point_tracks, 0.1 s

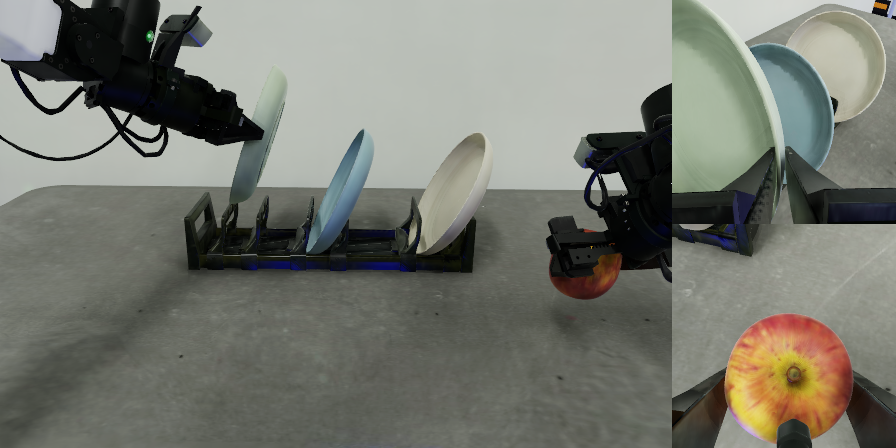R 269 46 617, -16 44 89, 97 -8 21, 67. L -100 -109 686, 69 19 69, 64 27 -72, 6. Camera 345, 0 -94 -35
0: (659.7, 216.3, 0.511)
1: (549.9, 270.1, 0.608)
2: (621.0, 262.7, 0.626)
10: (161.7, 97.7, 0.603)
11: (258.4, 134.1, 0.677)
12: (246.9, 130.9, 0.695)

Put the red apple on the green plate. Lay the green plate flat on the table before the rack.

0: (659.7, 216.3, 0.511)
1: (554.5, 269.6, 0.609)
2: (616.6, 263.1, 0.625)
10: (161.6, 96.4, 0.602)
11: (257.7, 131.6, 0.678)
12: (248.7, 129.0, 0.692)
